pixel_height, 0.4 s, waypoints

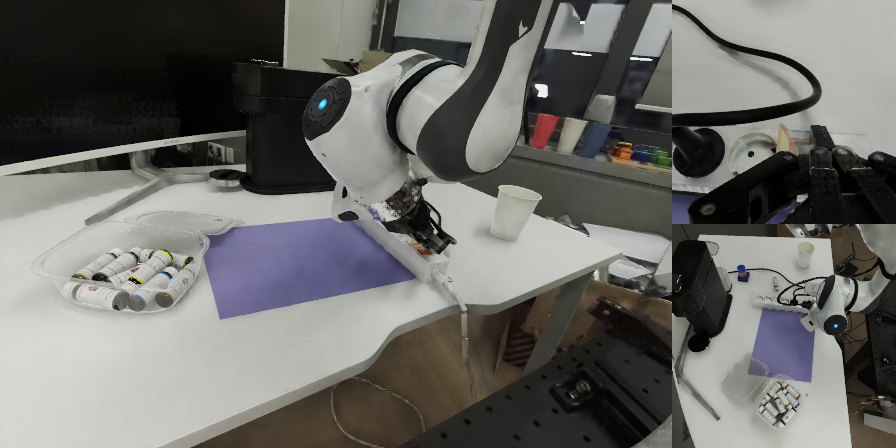R 199 272 525, 60 66 44, 52 9 -85, 0. Camera 321, 5 43 90, 99 -11 0

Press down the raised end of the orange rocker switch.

R426238067499500499500
